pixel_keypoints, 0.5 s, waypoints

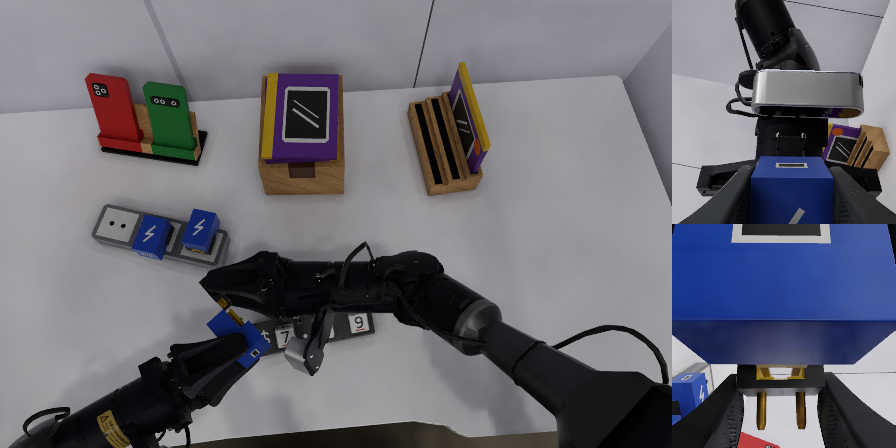R -128 73 605, -99 1 14, -13 -48 -87, 38. L -102 138 566, 87 -47 12, 14 47 87, 36. Camera 799, 0 -37 -93

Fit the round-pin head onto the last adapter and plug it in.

R499605495401615486389591503 L303777500412699492400683509
